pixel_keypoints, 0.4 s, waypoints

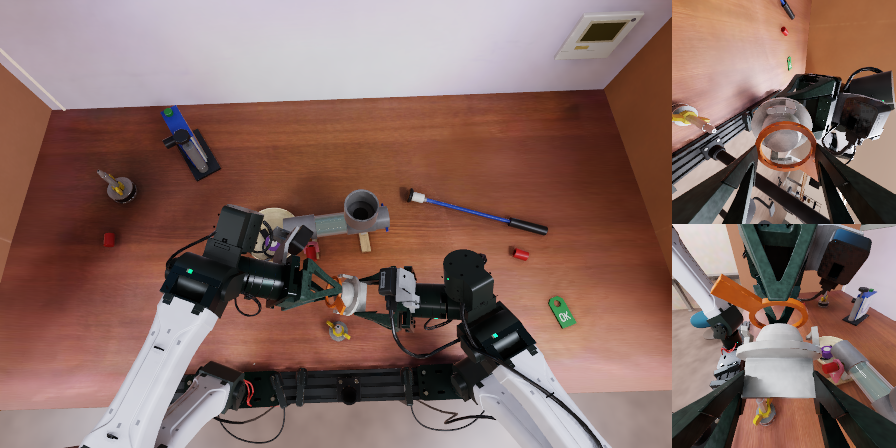R 47 130 669, -95 2 30, 10 -92 37, 54. L -14 114 639, 88 25 40, 47 -36 -81, 53. Camera 903, -1 -35 -94

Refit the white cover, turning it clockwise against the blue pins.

R596615495525641495527587489 L424581504502595508483608499
